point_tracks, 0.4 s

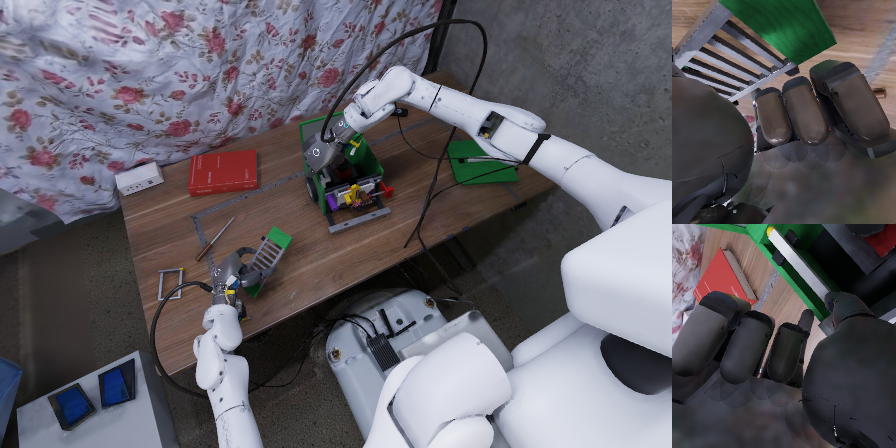R -38 -169 1004, -3 -5 100, 97 -25 2, 18, tips -60 -148 230, -60 -174 228, -25 -142 141, -5 -144 132, 11 -151 128. L -210 116 945, 51 10 85, -75 -42 51, 77, tips -81 121 217, -86 216 220, -35 149 126, -22 154 116, -3 163 109. Camera 963, 0 -51 -86
0: (323.1, 163.0, 0.884)
1: (317.4, 169.9, 1.004)
2: (329.4, 166.8, 1.004)
3: (-0.060, -0.148, 0.230)
4: (-0.060, -0.174, 0.228)
5: (-0.025, -0.142, 0.141)
6: (-0.005, -0.144, 0.132)
7: (0.011, -0.151, 0.128)
10: (229.7, 264.7, 0.843)
11: (252.2, 256.6, 0.970)
12: (273.9, 273.2, 0.921)
13: (-0.081, 0.121, 0.217)
14: (-0.086, 0.216, 0.220)
15: (-0.035, 0.149, 0.126)
16: (-0.022, 0.154, 0.116)
17: (-0.003, 0.163, 0.109)

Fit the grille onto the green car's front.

0: (322.9, 162.9, 0.884)
1: (316.8, 169.9, 1.003)
2: (329.7, 166.5, 1.004)
10: (243.8, 256.4, 0.846)
11: (273.7, 250.1, 0.955)
12: (285.1, 259.5, 0.924)
